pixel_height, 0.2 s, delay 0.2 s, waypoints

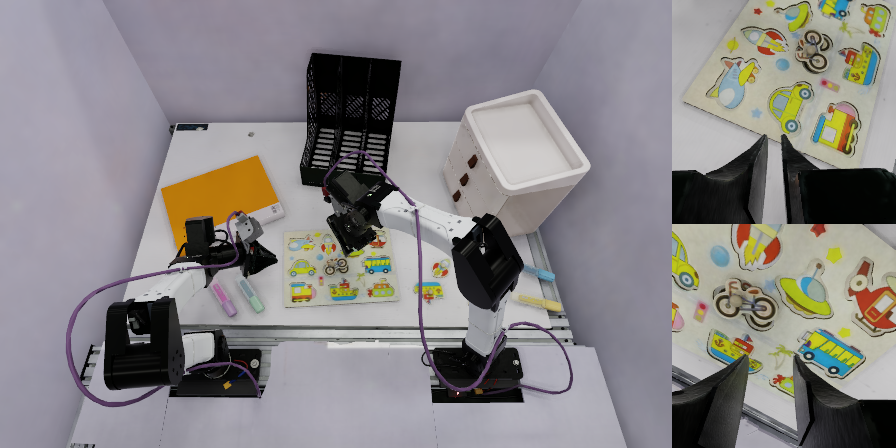R 22 871 437, -28 94 19, 83 14 54, 35. L -176 876 416, 85 37 37, 45 -16 -88, 11. Camera 957, -2 86 51, 100 2 0

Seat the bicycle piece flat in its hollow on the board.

R333252077495480480494 L278264075503528498499
